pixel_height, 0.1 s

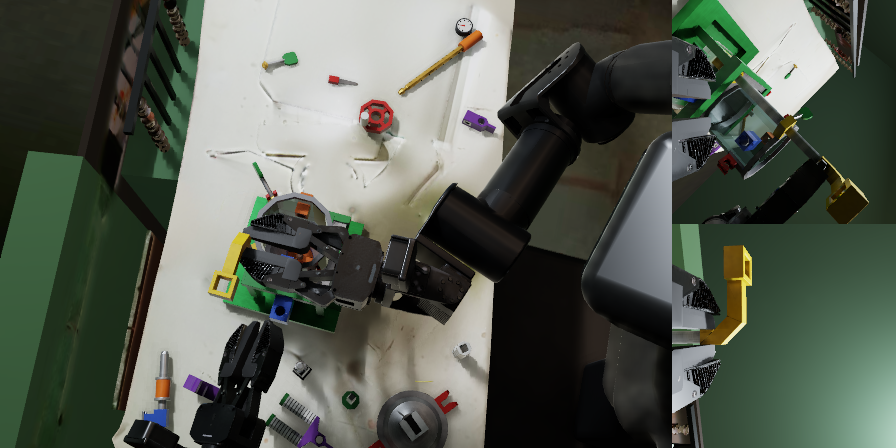R -106 852 237, -96 -1 27, 27 1 96, 14. L -104 965 146, 25 17 95, 72 -69 -6, 17. Camera 1105, 0 96 30, 100 0 0

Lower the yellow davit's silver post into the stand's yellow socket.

R252247244500500499486 L260331140500500500501
